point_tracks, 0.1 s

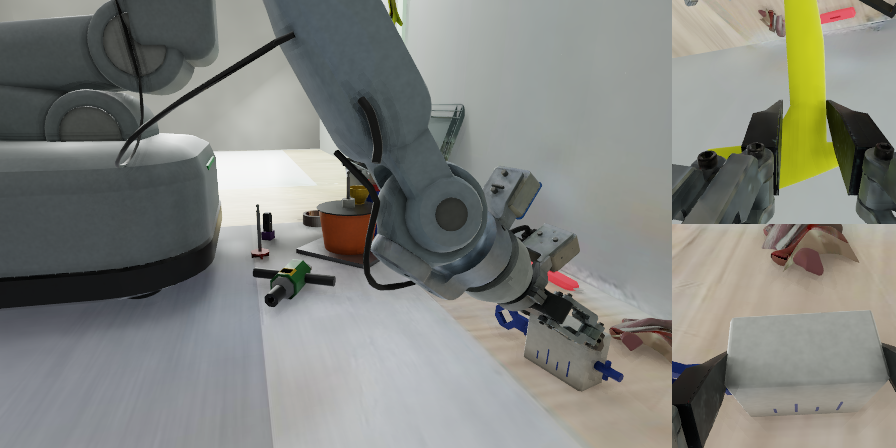R 291 134 515, 71 50 50, 44 24 -86, 83. L 118 -452 915, 47 81 -35, 33 21 92, 25. Camera 331, 0 -96 -27
0: (521.2, 290.5, 0.455)
1: (531.7, 312.6, 0.560)
2: (608.3, 350.9, 0.471)
10: (362.3, -10.9, 0.956)
11: (390.6, 28.5, 0.935)
12: (386.4, 15.3, 0.894)

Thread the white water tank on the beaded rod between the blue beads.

0: (521.1, 290.4, 0.455)
1: (544.7, 319.1, 0.542)
2: (590.9, 342.2, 0.489)
10: (363.9, -5.8, 0.947)
11: (393.6, 32.3, 0.925)
12: (390.6, 28.3, 0.906)
